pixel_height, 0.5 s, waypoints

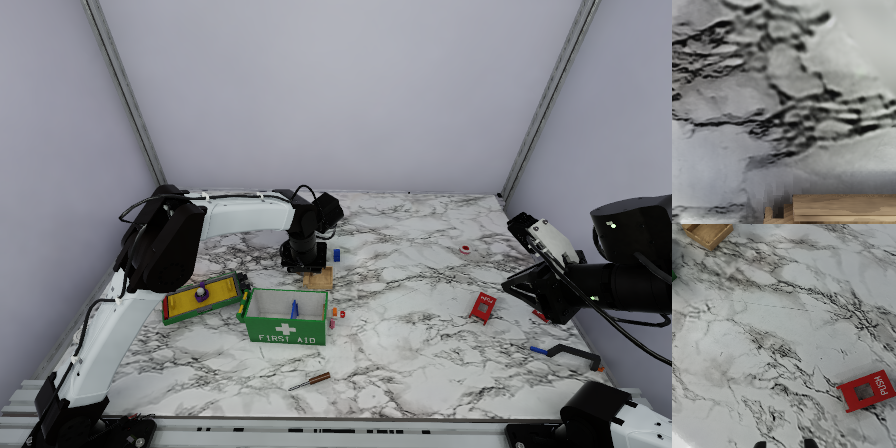R 286 405 335, -43 69 58, 81 1 59, 15. L -66 625 553, 0 97 26, 100 0 -1, 34. Camera 643, 1 65 76, 100 -1 0

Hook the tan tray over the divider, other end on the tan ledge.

R513285238500500500501 L307272017500500500466
